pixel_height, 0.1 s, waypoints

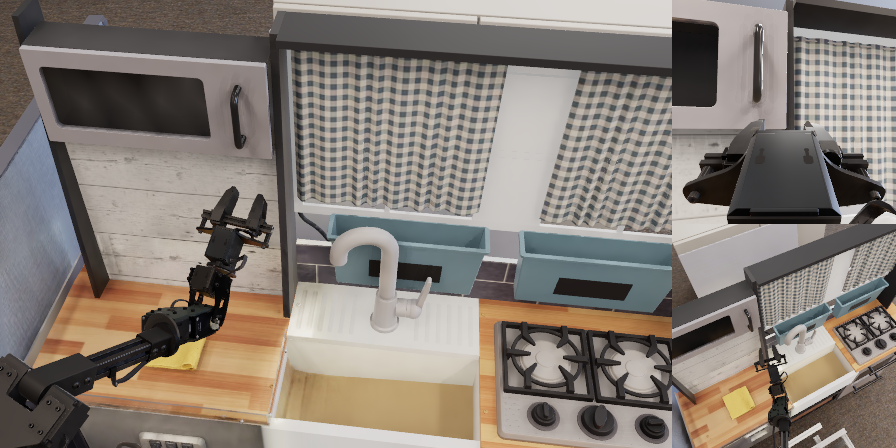R -115 654 698, 28 -44 85, 95 -1 -32, 30. Camera 988, 0 71 71, 100 0 0

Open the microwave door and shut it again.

R233153392508487497499
